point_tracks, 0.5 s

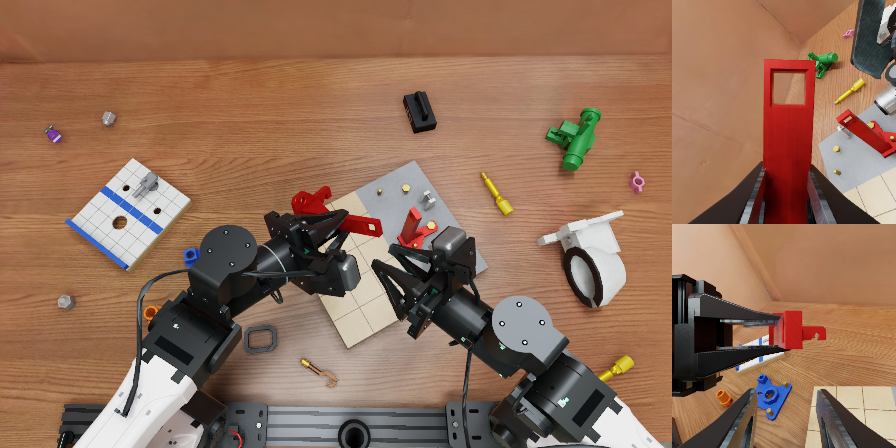R 68 46 621, -73 -56 39, 67 -49 56, 37. L 6 -1 641, 76 -47 44, 23 84 50, 22. Camera 888, 0 -36 -93
0: (466.9, 318.9, 0.575)
1: (375.2, 272.0, 0.605)
2: (401.9, 248.5, 0.637)
10: (266.0, 269.4, 0.588)
11: (343.9, 236.3, 0.652)
12: (336.9, 209.8, 0.631)

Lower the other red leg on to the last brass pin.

0: (466.9, 318.9, 0.575)
1: (375.3, 271.9, 0.605)
2: (401.8, 248.6, 0.637)
10: (264.7, 268.3, 0.608)
11: (345.0, 237.8, 0.659)
12: (344.1, 226.4, 0.647)
